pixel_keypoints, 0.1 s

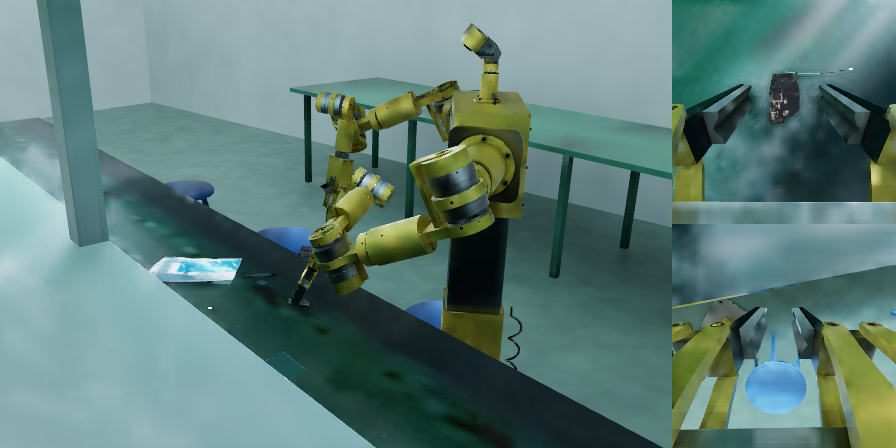R -12 15 2138, -13 95 28, -46 -31 83, 27. L -101 195 1905, -41 82 40, 20 -34 92, 69. Camera 859, 0 -94 -34

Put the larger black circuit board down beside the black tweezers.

R501451500501512498492503502 L481557501467600499459619503
